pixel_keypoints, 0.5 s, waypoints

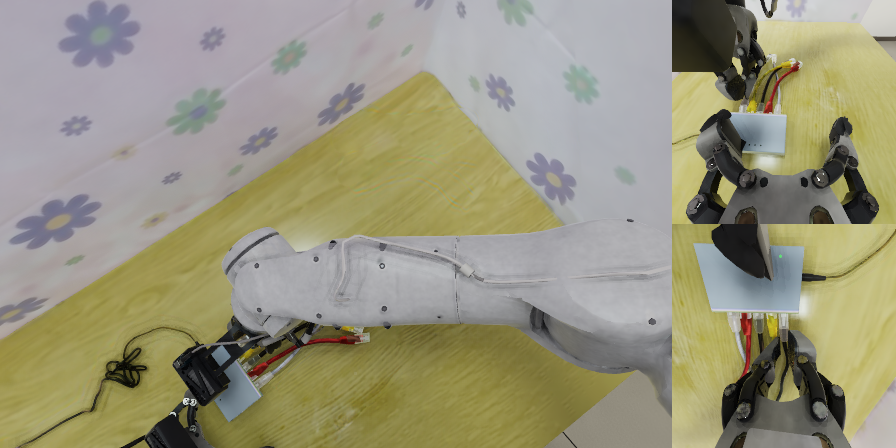R -129 167 716, -26 45 86, -65 -74 18, 10. L -128 258 666, 73 -56 40, 66 72 -20, 120. Camera 758, -1 -26 -96

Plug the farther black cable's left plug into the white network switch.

R422639494416679497408662494 L342867514445843516386725521
